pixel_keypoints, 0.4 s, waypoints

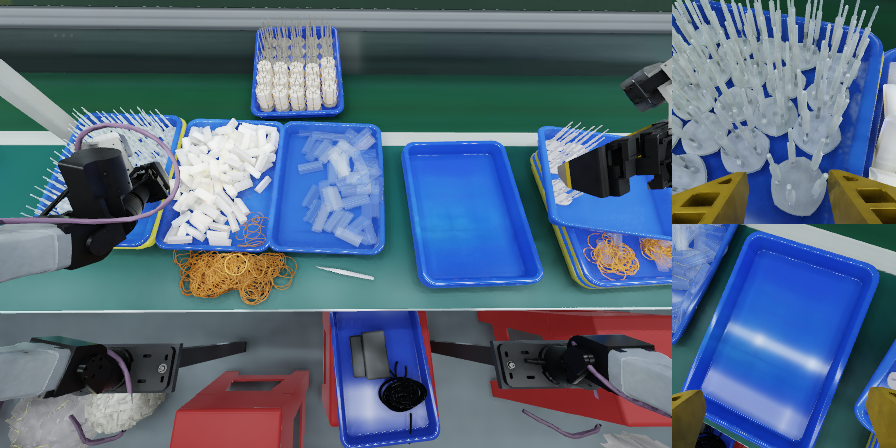R 347 -86 377, -34 -10 93, 89 -35 29, 83. L -406 -106 572, -33 -53 78, 93 -33 17, 43. Camera 576, 1 -37 -93

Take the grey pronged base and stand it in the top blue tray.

R880386500727422502772393499 L290454499323406497289419498
